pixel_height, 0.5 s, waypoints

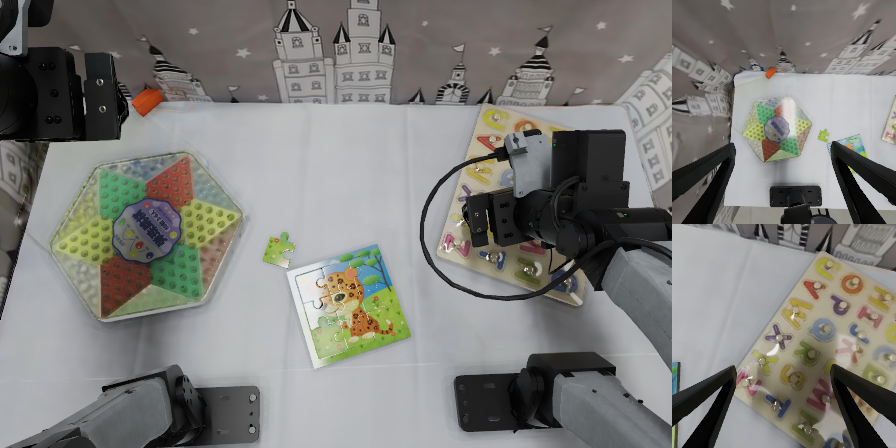R 239 609 260, -13 85 50, 97 1 24, 98. L -244 370 251, -2 88 47, 100 0 5, 98. Camera 684, 1 94 35, 100 -1 0

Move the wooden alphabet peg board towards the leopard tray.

R540182065487486491501 L063108314500500500500
